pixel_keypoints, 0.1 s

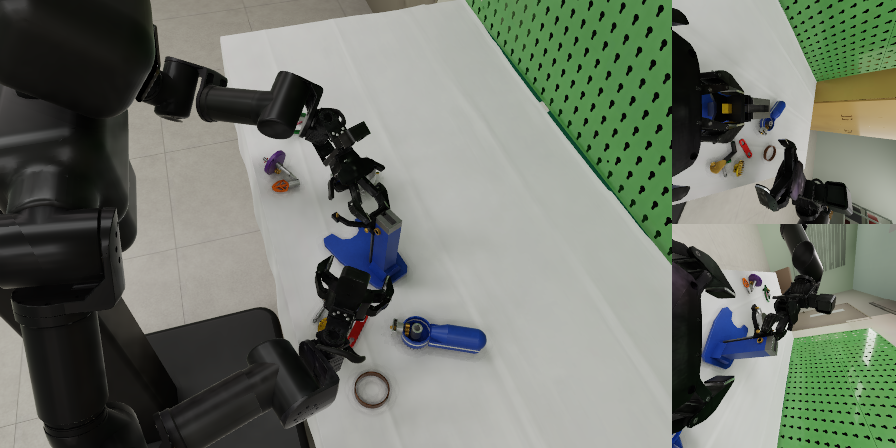R 48 79 1059, 28 -61 74, 94 34 -8, 105. L 83 -24 1137, 52 85 -3, -80 48 -37, 43. Camera 1050, 0 -61 -79

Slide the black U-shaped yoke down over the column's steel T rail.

R508627500 L510414503531495504549478500
